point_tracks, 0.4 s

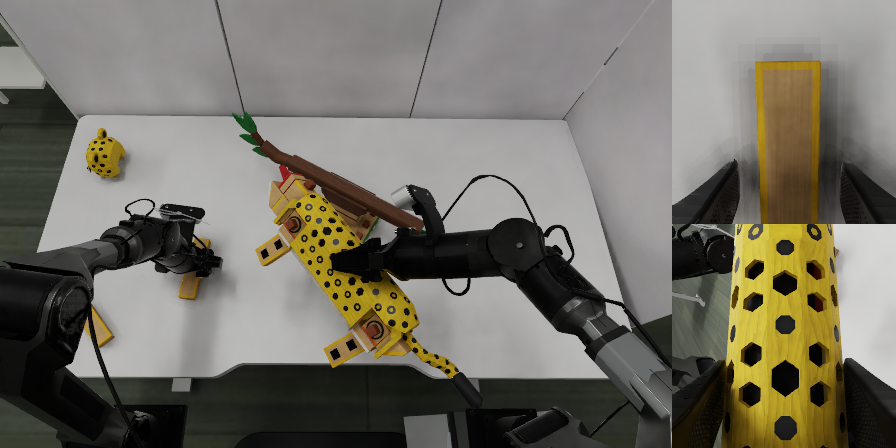R 25 50 617, -86 9 50, 51 2 86, 62. L -285 84 881, -2 30 95, 99 12 -2, 54. Camera 856, 2 -43 -90
0: (437.1, 254.9, 0.557)
1: (338.8, 260.9, 0.581)
2: (366.7, 258.0, 0.652)
10: (173.6, 251.5, 0.767)
11: (212.0, 268.5, 0.880)
12: (175.3, 263.9, 0.882)

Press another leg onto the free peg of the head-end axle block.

0: (437.2, 253.7, 0.557)
1: (346.5, 257.5, 0.600)
2: (360.5, 255.7, 0.635)
10: (172.4, 255.3, 0.772)
11: (196.3, 271.9, 0.885)
12: (186.4, 270.6, 0.885)
